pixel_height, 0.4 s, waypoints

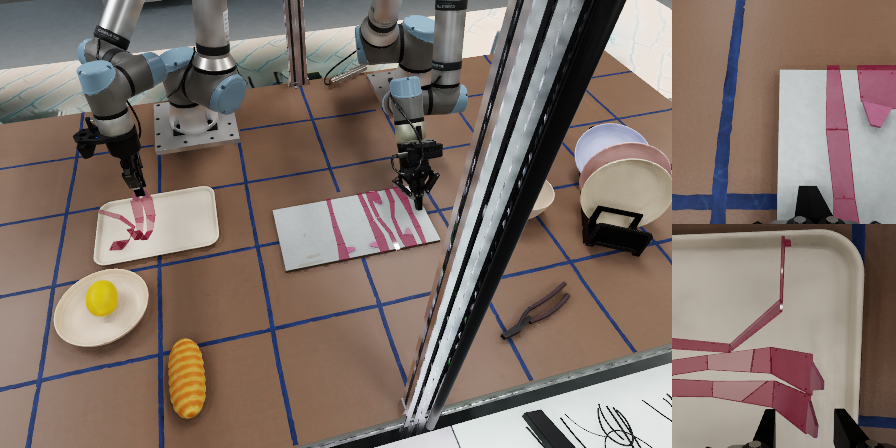R -506 843 878, 4 99 -14, -25 14 96, 36. L 217 895 862, 14 81 -56, -97 -1 -25, 0. Camera 918, 0 75 67, 100 0 0

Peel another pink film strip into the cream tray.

R147172141500500500500 L419206024500500500501
